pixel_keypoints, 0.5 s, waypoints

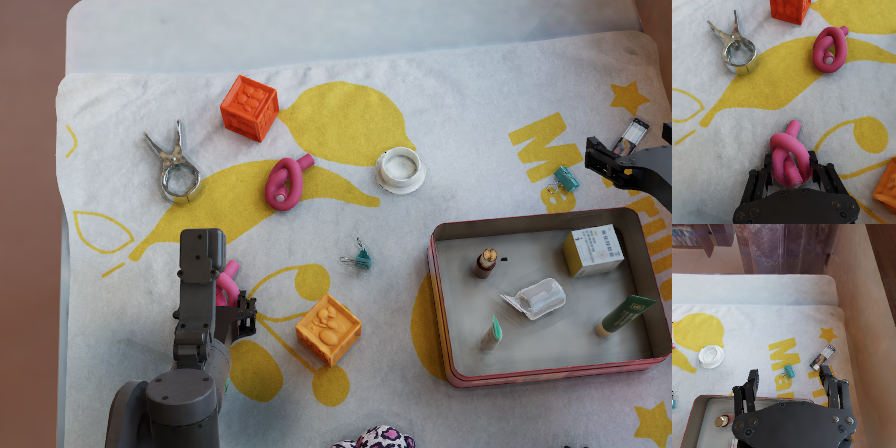R 294 -83 755, -14 -51 85, 98 -18 5, 72. L -134 89 894, -1 -33 94, 100 0 1, 40. Camera 879, 0 -38 -93

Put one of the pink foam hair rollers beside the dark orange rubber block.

L370681485394607487377607487
